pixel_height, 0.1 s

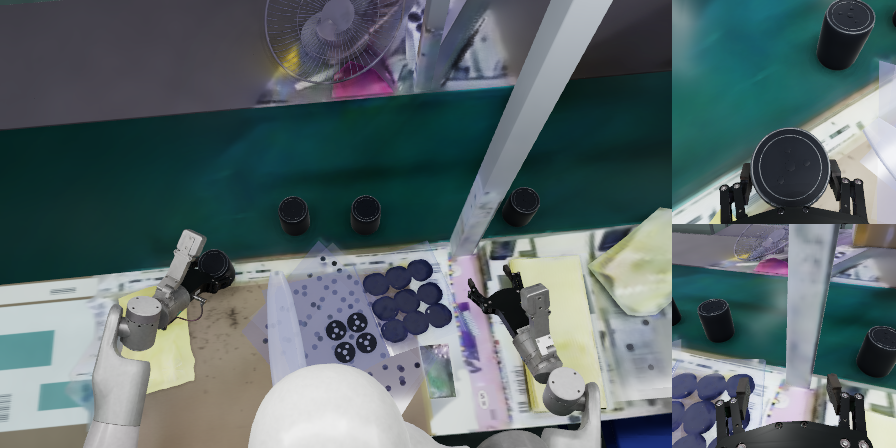R 289 1124 363, -34 28 90, 93 -3 36, 71. L -293 1201 413, 29 71 65, 91 0 -41, 69. Camera 1293, -2 92 40, 100 2 0

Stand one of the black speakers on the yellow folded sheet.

R486277167499499500500 L212276077500501500489
